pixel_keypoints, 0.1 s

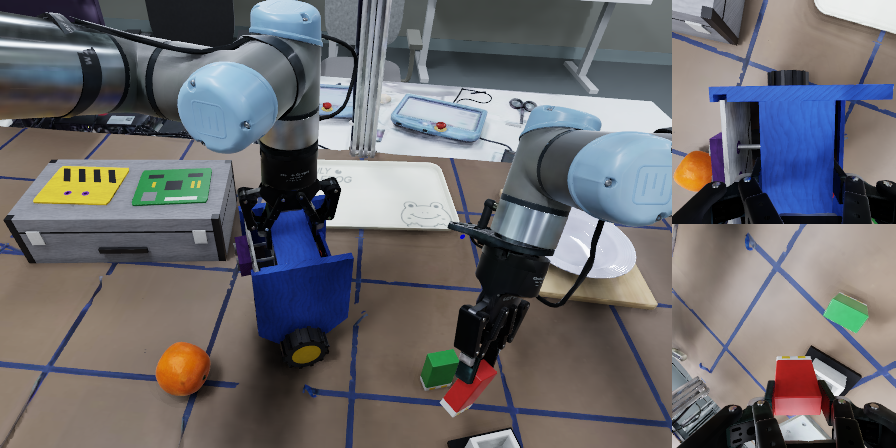R 177 183 557, -24 94 22, 71 1 71, 45. L -69 22 664, -5 76 65, 96 -13 23, 61. Camera 642, 4 -76 -65

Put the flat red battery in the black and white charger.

R682635451653763510667757447 L454424500468519493441525507
